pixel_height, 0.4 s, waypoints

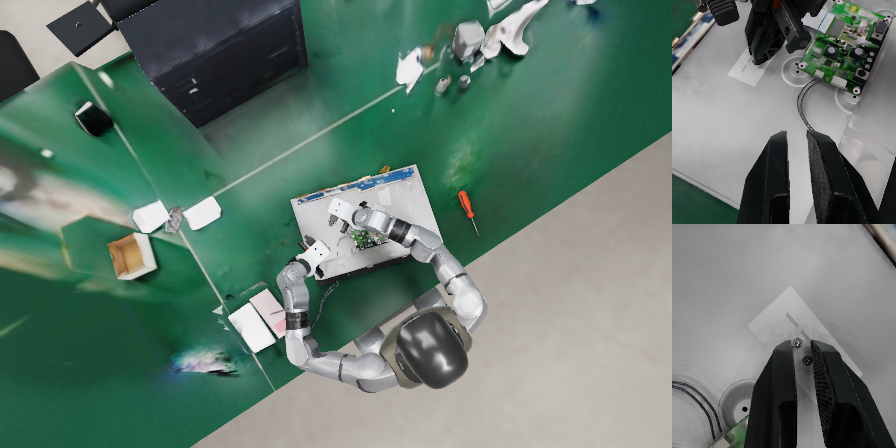R 24 1313 151, -40 90 18, 41 0 91, 9. L -28 1237 51, 52 70 49, 68 1 -73, 10. Camera 1338, 0 100 10, 100 0 0

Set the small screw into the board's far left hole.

R343216025500499500491 L326247101500500500499
